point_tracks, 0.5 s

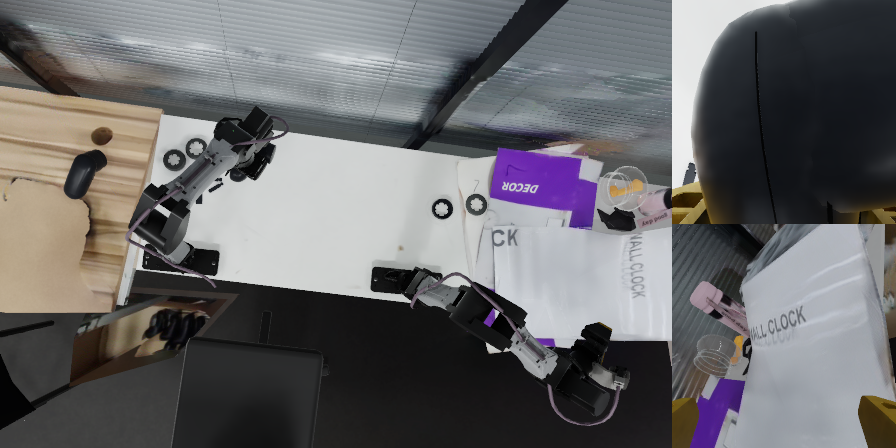R 652 289 1215, 81 -42 41, 12 80 59, 81. L -239 -161 1318, -9 8 99, 84 54 3, 50. Camera 1390, 8 -9 -99
0: (573.2, 368.8, 1.165)
1: (607.5, 328.2, 1.185)
2: (599.2, 355.5, 1.244)
10: (241.2, 153.0, 1.199)
11: (256.9, 170.4, 1.319)
12: (234.7, 156.0, 1.317)

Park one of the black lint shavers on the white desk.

0: (573.2, 368.8, 1.165)
1: (607.4, 328.2, 1.185)
2: (599.3, 355.2, 1.244)
10: (246.6, 158.4, 1.240)
11: (254.9, 171.6, 1.359)
12: (246.2, 166.0, 1.359)
